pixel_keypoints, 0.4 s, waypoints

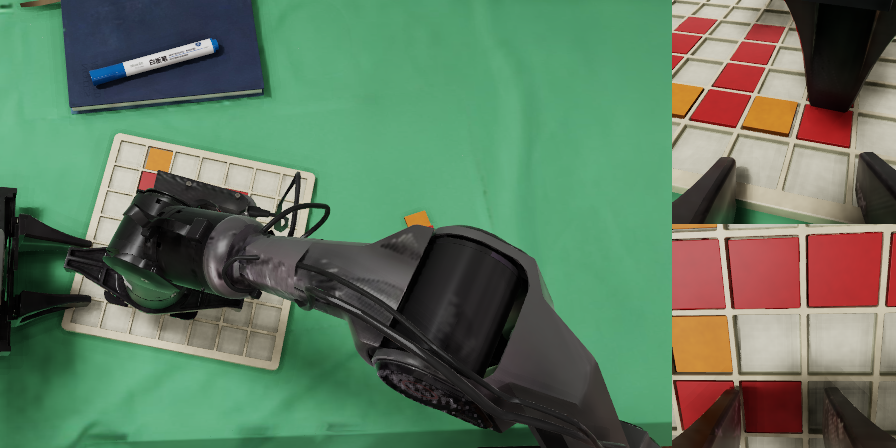R -179 69 853, -19 26 95, 96 24 13, 35. L -259 49 852, 89 7 45, 8 94 -32, 50. Camera 865, 11 -31 -94

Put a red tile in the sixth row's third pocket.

R321558483295589484346609484 L124569516235635527236531528
